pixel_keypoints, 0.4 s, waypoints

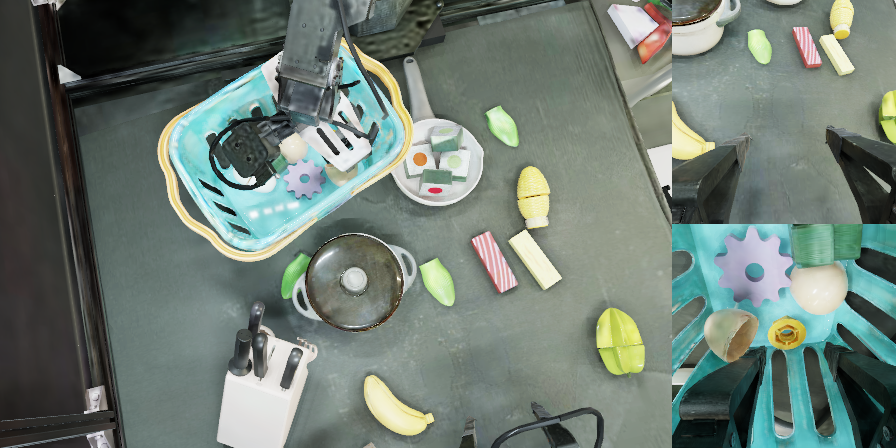R -12 -118 769, 3 13 99, -60 -79 12, 43. L 180 208 649, -6 -64 77, 95 -28 -16, 58. Camera 759, 1 -26 -97

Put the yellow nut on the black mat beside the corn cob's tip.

R488329535506399530479346529
